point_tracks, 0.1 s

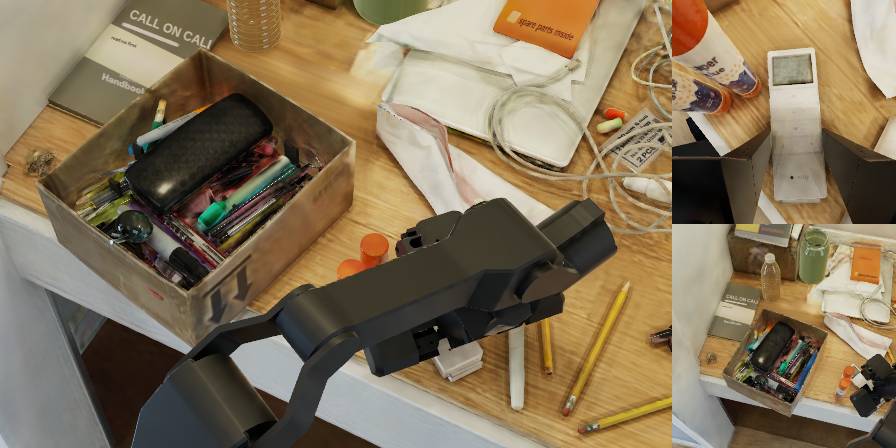R 97 94 1043, -19 21 96, 92 -29 25, 39. Camera 932, 0 -56 -83
0: (478.2, 305.1, 0.928)
1: (409.9, 332.9, 1.035)
2: (466.1, 313.4, 1.050)

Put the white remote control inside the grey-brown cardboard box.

0: (481.5, 295.4, 0.916)
1: (432.9, 318.0, 1.029)
2: (452.0, 311.3, 1.034)
